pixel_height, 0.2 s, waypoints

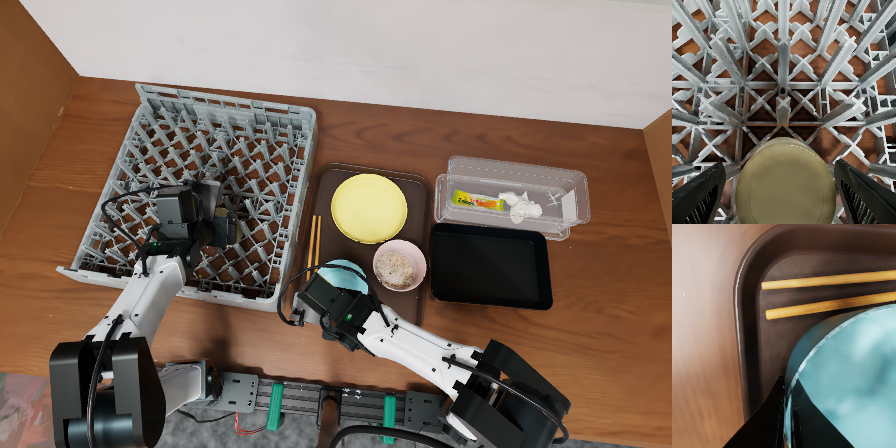R 12 858 136, -15 96 23, 16 -20 97, 4. L -246 801 331, 9 78 62, 99 0 -14, 73. Camera 899, 2 93 37, 100 -2 0

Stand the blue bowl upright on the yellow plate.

R334311045500500500496 L218216104501500500499
